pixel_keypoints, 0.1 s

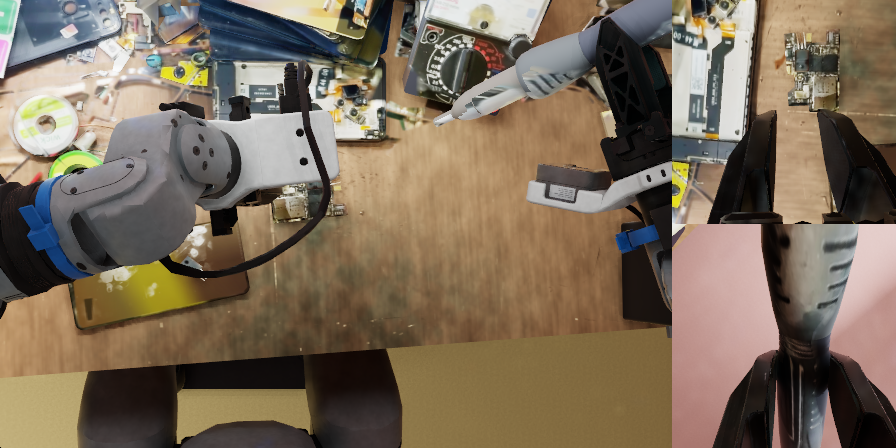R 190 -125 508, -28 -95 14, -64 8 -76, 26. L -54 -43 631, 33 -1 94, 13 99 -3, 23. Camera 697, 14 -6 -99

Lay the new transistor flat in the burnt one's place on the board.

R788503550735266531724261573 L330416457430474455423386457
